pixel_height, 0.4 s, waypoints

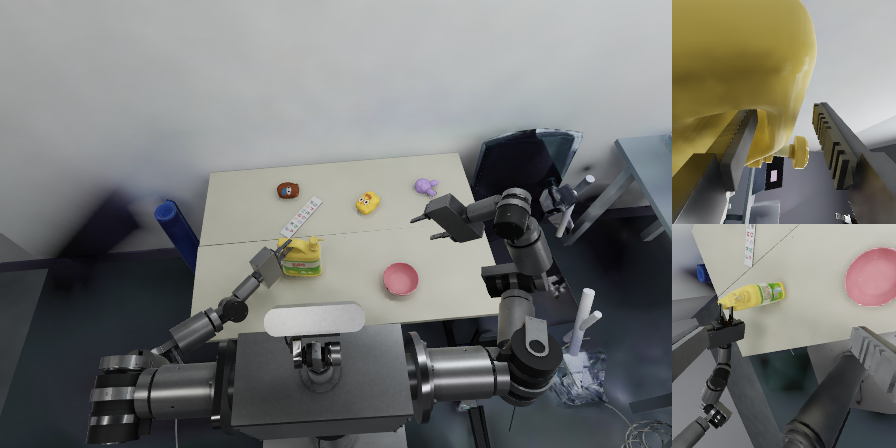R 238 983 601, -57 79 22, 73 61 -30, 78. L -187 1211 679, 62 1 78, -7 -99 7, 31. Camera 1417, -2 85 53, 100 2 0

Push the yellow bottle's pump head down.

R424229434500500500500 L282252205500500500499
